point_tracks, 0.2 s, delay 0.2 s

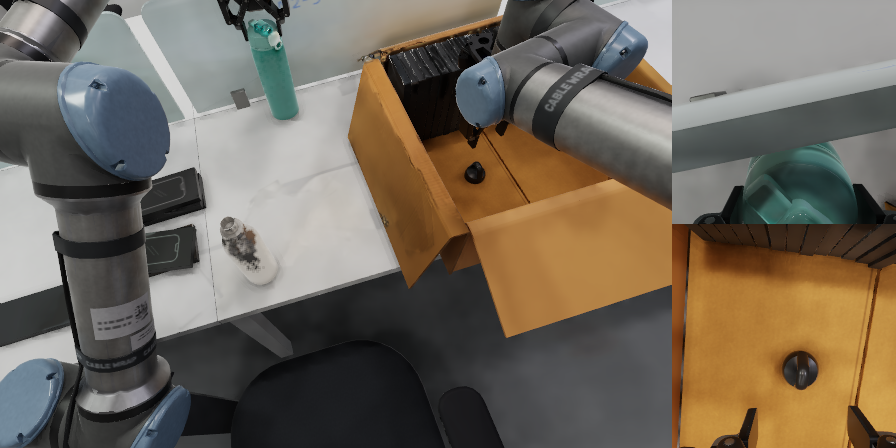R 305 -177 755, 10 47 87, 91 -39 11, 64. L -164 -428 842, 10 48 87, 99 -11 -5, 74. Camera 757, -10 -47 -88
0: (503.1, 90.2, 0.651)
1: (467.9, 144.4, 0.751)
2: (503.7, 129.3, 0.760)
10: (247.7, -20.6, 0.737)
11: (284.3, 32.4, 0.840)
12: (243.3, 37.8, 0.845)

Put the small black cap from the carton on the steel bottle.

0: (501.1, 97.8, 0.666)
1: (466.7, 150.1, 0.766)
2: (502.0, 135.0, 0.776)
10: (247.1, -22.2, 0.734)
11: (286.8, 30.6, 0.837)
12: (240.0, 36.9, 0.842)
